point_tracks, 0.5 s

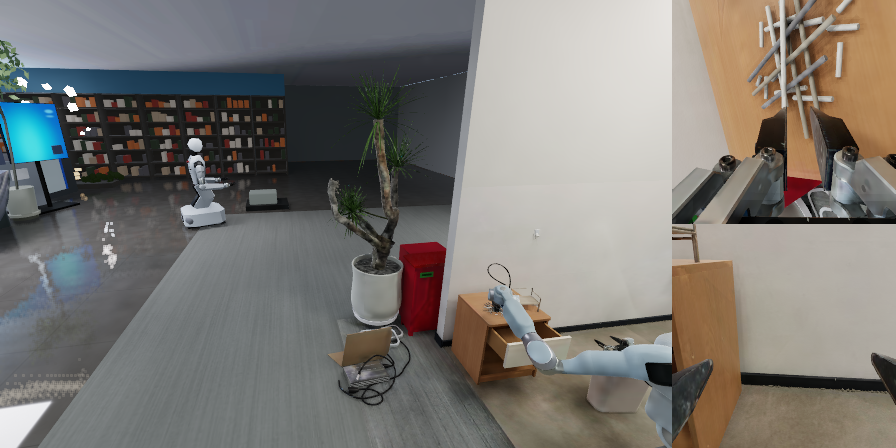R 1461 625 1756, -20 -27 94, 98 -13 17, 101. L 918 485 1865, 27 43 86, -13 90 -41, 15. Camera 1481, 0 -95 -32
0: (625.2, 352.0, 1.643)
1: (592.9, 340.0, 1.745)
2: (611.3, 335.7, 1.766)
10: (496.8, 302.7, 1.762)
11: (493.7, 310.2, 1.858)
12: (493.3, 304.1, 1.872)

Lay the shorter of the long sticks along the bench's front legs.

10: (488.6, 298.1, 1.817)
11: (487.2, 308.2, 1.902)
12: (486.6, 302.6, 1.920)
